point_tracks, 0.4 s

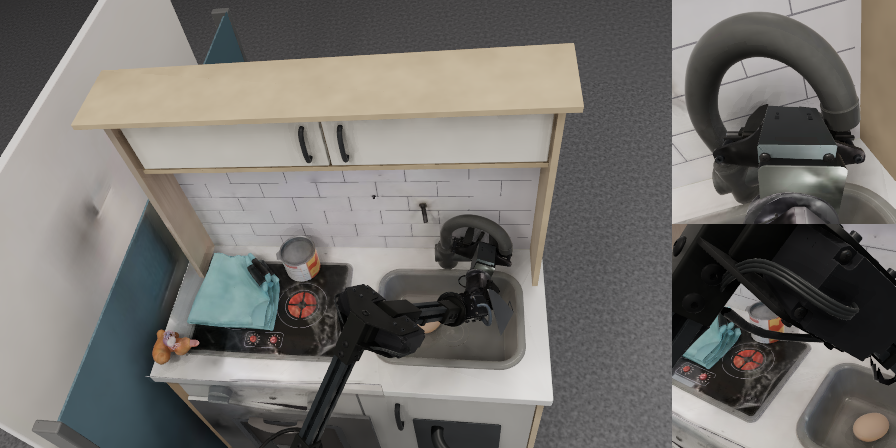R 247 19 1031, 25 -70 67, 96 24 -10, 30. Camera 984, -17 -60 -78
0: (474.8, 289.4, 0.950)
1: (466.7, 231.4, 1.033)
2: (496.0, 238.7, 1.028)

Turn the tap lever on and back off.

0: (473.2, 288.0, 0.952)
1: (469.2, 231.4, 1.035)
2: (491.0, 237.1, 1.031)
